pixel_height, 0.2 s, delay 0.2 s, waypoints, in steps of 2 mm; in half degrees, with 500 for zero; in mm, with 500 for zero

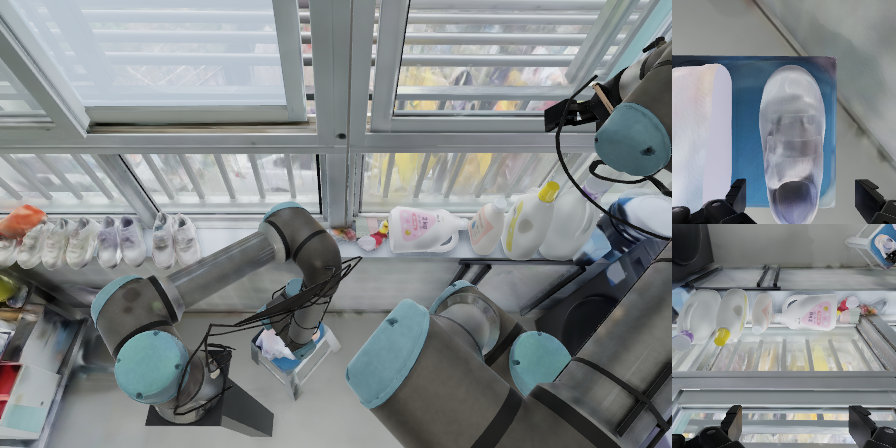R 430 503 528, 2 87 49, -100 2 2, 87. L -133 1502 502, 1 100 0, 64 0 77, 88. Camera 1919, 0 85 53, 100 0 0

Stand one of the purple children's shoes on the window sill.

L305321191500500500500
